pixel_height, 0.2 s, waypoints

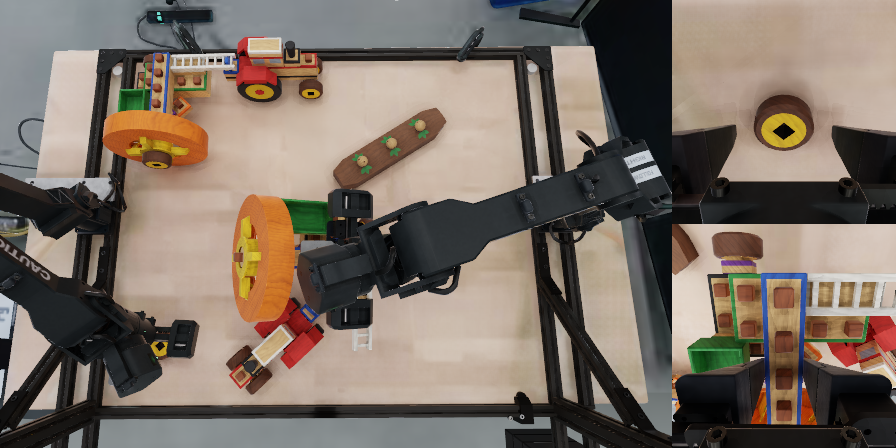R -9 606 68, -41 91 10, -1 10 -99, 32. L -335 773 -73, -1 97 -26, 100 0 -5, 78. Camera 805, 0 98 20, 100 0 0

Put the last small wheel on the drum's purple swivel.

R331258200500500500468 L160344024500501500501
